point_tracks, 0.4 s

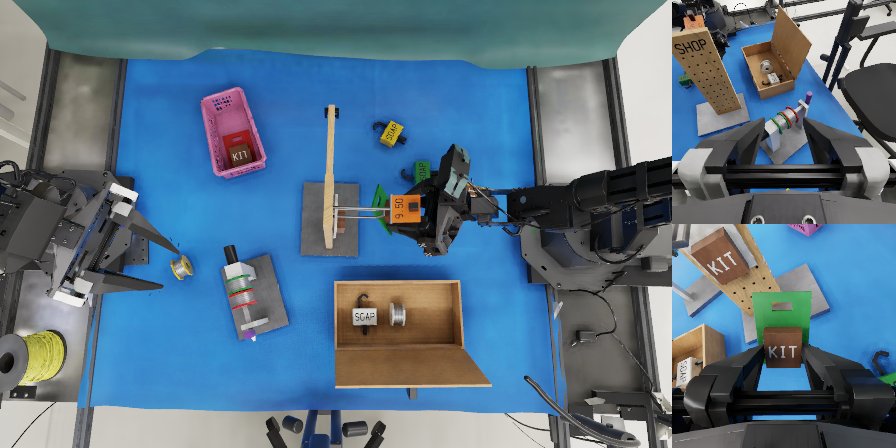R 108 -18 719, -85 3 52, 27 -83 48, 37. L -231 55 520, 83 41 37, -37 91 -18, 43. Camera 771, 1 -19 -98
0: (462.8, 211.5, 0.656)
1: (392.2, 227.4, 0.705)
2: (398.4, 201.5, 0.732)
10: (59.9, 228.4, 0.475)
11: (148.8, 288.2, 0.514)
12: (170.4, 243.8, 0.526)

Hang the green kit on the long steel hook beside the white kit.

0: (472.4, 217.8, 0.667)
1: (399.9, 229.1, 0.694)
2: (401.6, 205.4, 0.710)
10: (60.0, 228.3, 0.475)
11: (148.9, 288.1, 0.514)
12: (170.4, 243.7, 0.526)
